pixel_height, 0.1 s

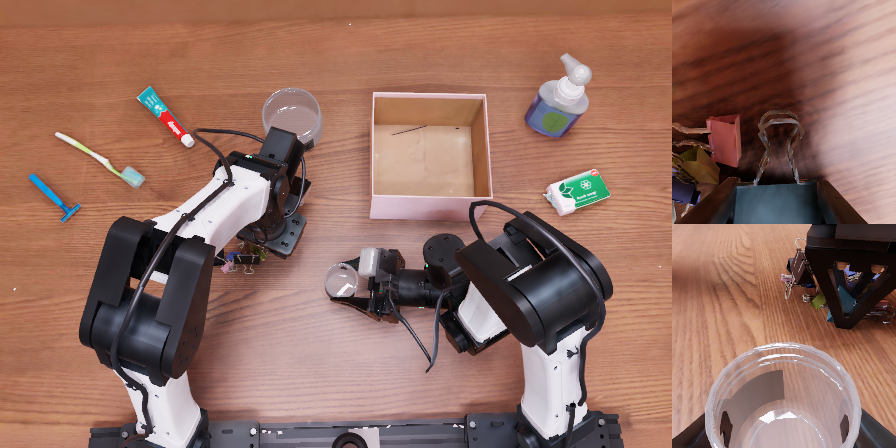R 5 878 210, -94 30 14, 15 1 99, 50. L -108 894 283, 0 100 -2, 92 -1 -40, 37. Camera 908, -1 94 33, 100 1 0

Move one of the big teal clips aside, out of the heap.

R343283031500500500494 L275241016500500500494
